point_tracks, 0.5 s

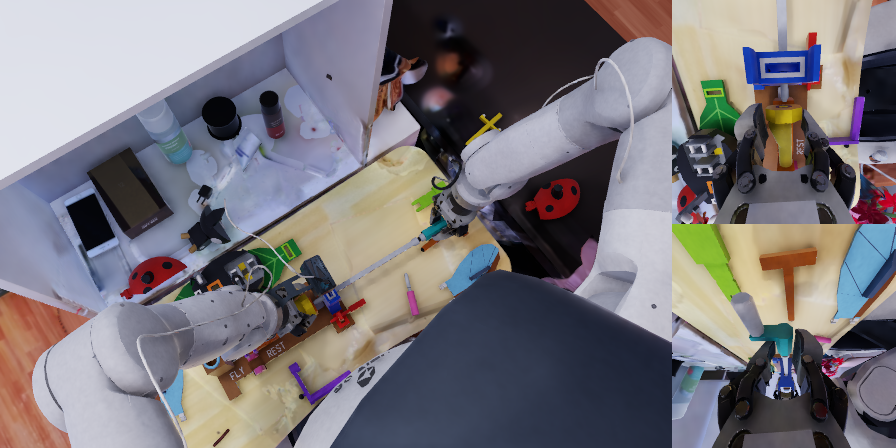R 209 7 1139, -22 43 88, 51 82 -27, 22. L -60 163 1087, 42 3 91, 52 81 -27, 47. Camera 1150, 0 -30 -95
0: (462.4, 200.5, 1.034)
1: (432.0, 219.1, 1.145)
2: (443.5, 236.0, 1.134)
10: (273.0, 313.7, 0.978)
11: (313.9, 321.5, 1.077)
12: (296.7, 292.4, 1.096)

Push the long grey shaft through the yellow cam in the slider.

0: (452.3, 206.4, 1.031)
1: (425.8, 229.0, 1.138)
2: (431.2, 237.0, 1.133)
10: (272.7, 313.9, 0.978)
11: (308.0, 312.1, 1.083)
12: (302.0, 301.9, 1.090)
